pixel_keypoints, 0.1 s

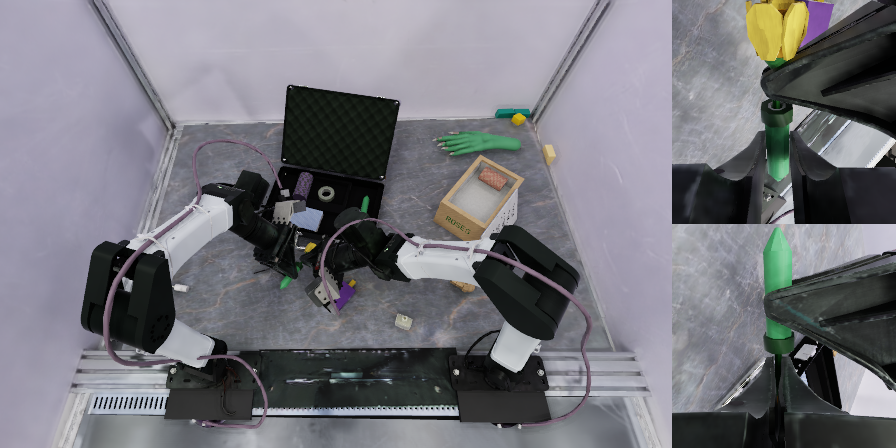R -71 86 834, -85 32 42, -50 -73 -46, 4. L -101 105 820, 62 48 61, 68 4 -73, 16. Camera 859, -3 -49 -87

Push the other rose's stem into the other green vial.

R514533500471561498467553502 L415534500458570507453569493
